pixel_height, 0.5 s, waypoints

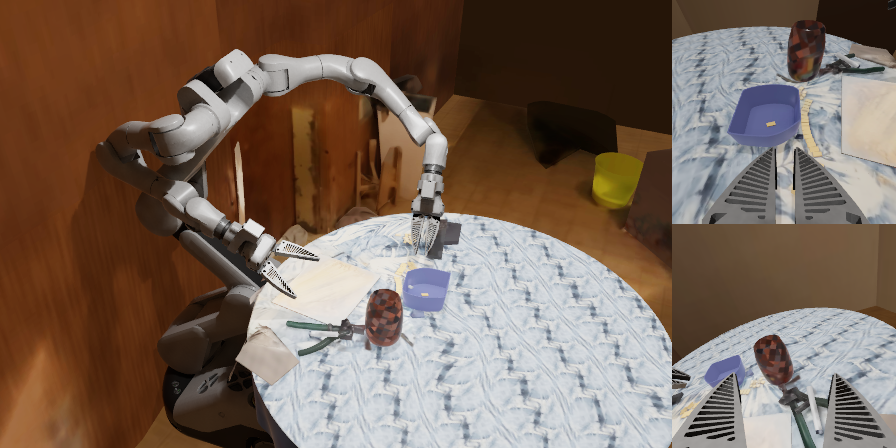R -82 1066 1309, 87 38 -33, -45 29 -85, 119. L 262 1163 1558, -17 71 -68, -97 1 25, 23. Camera 1255, 0 56 83, 100 0 0

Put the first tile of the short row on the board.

L408249043506522498499
